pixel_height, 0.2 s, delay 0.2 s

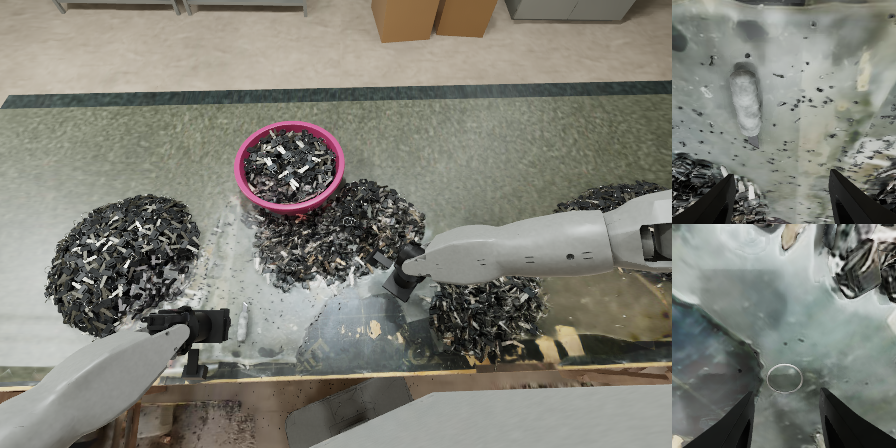R 170 864 255, 0 100 0, 61 0 79, 39. L -278 796 149, 5 97 25, -100 5 0, 57. Base. Head -20 63. Camera 897, 0 89 46, 100 0 0

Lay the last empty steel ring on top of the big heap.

R401291023499501499501 L216324101500500500501 B500500500
